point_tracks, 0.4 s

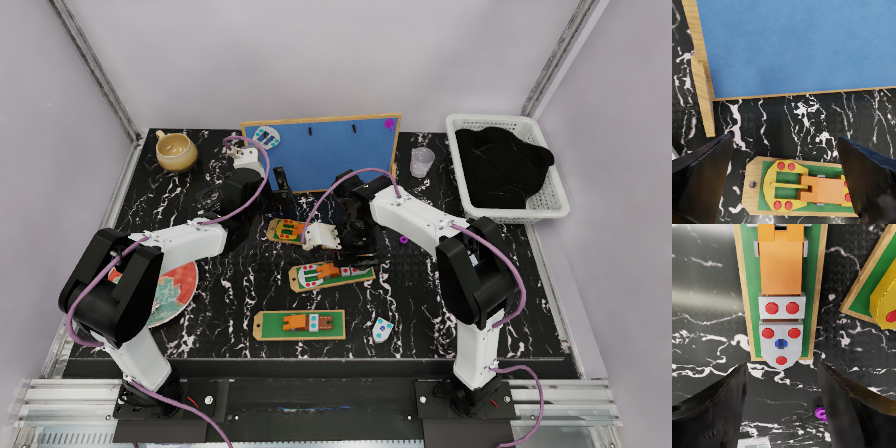R 53 78 926, -26 56 79, -21 -83 52, 54. L -156 -78 957, 17 -53 83, 97 -9 -25, 83. Camera 889, 2 -54 -84
0: (375.3, 229.0, 0.832)
1: (361.9, 270.5, 0.907)
2: (354.4, 243.5, 0.945)
10: (256.1, 217.2, 0.857)
11: (292.4, 190.0, 0.944)
12: (253.5, 194.4, 0.970)

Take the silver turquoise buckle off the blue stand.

0: (377.6, 225.5, 0.819)
1: (363.5, 267.9, 0.894)
2: (355.8, 240.6, 0.933)
10: (262.3, 192.9, 0.813)
11: (279.4, 142.7, 0.867)
12: (250.0, 168.6, 0.915)
